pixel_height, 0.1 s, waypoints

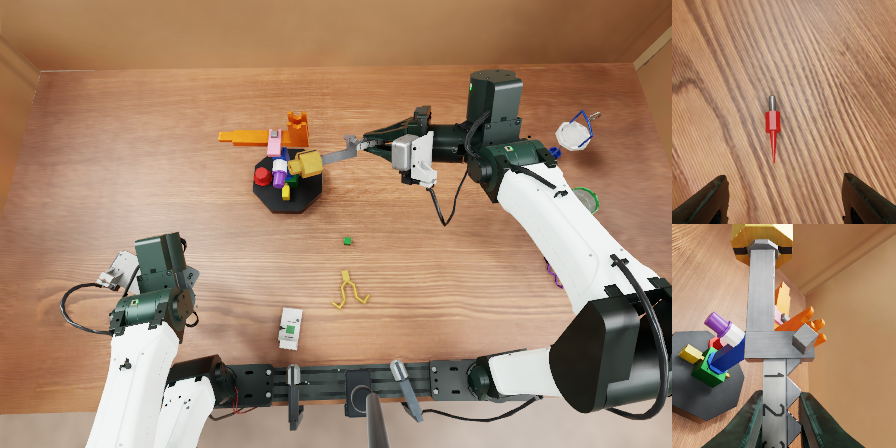R 55 520 315, -95 26 18, -7 -74 67, 18. L -333 705 116, -49 83 26, 42 -4 91, 56. Camera 785, -1 95 32, 100 1 0

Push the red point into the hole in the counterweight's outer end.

R372142266501500500487 L164289066495497499499
